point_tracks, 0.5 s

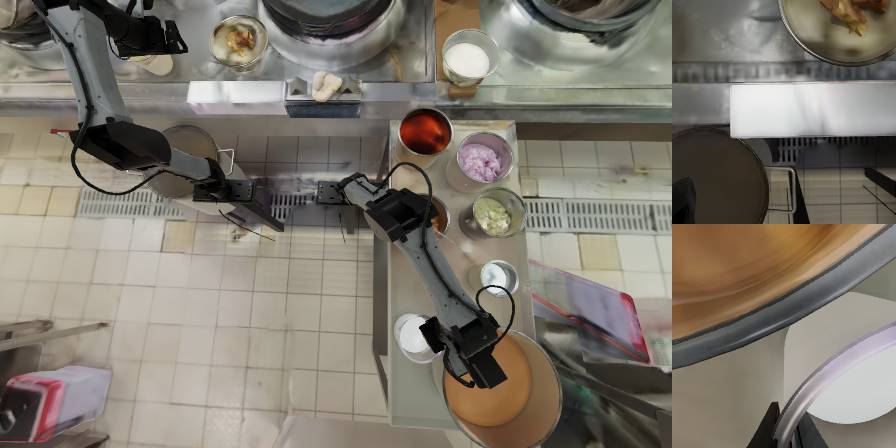R 261 271 702, 10 33 94, -89 45 -7, 7. L -428 -437 673, 8 -27 96, 100 0 -8, 98. Camera 870, -6 -19 -98
0: (450.5, 330.1, 0.589)
1: (441.1, 325.8, 0.703)
2: (432.0, 330.9, 0.701)
10: (124.2, 27.8, 0.558)
11: (186.8, 47.2, 0.669)
12: (141.8, 49.4, 0.678)

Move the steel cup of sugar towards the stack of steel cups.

0: (448.5, 330.1, 0.603)
1: (438.4, 325.0, 0.717)
2: (431.9, 328.7, 0.716)
10: (124.2, 27.8, 0.558)
11: (186.8, 47.2, 0.669)
12: (141.7, 49.3, 0.678)
